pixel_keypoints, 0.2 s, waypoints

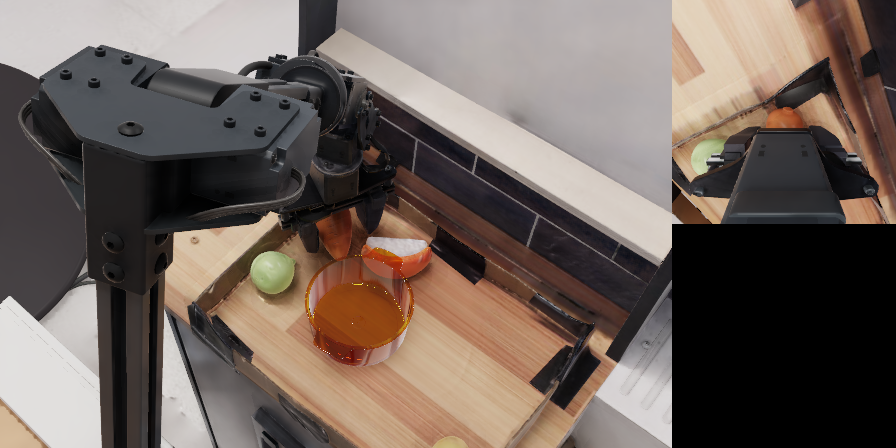R 1 1 722, 0 55 83, 92 -32 21, 44. Camera 619, 0 -57 -82

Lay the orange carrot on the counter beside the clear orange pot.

R502335476464498478540459480
